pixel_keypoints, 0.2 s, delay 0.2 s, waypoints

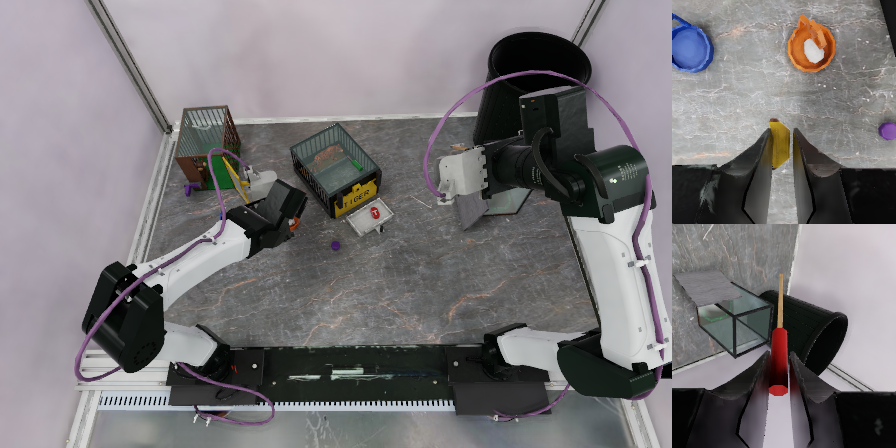R 259 -114 687, -30 -21 93, -19 -94 -27, 14. L -145 13 955, -15 -20 97, 97 -22 11, 14. Camera 949, -4 -50 -86

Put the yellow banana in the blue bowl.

R707406501652408498651390504 L410531502422508500414509504
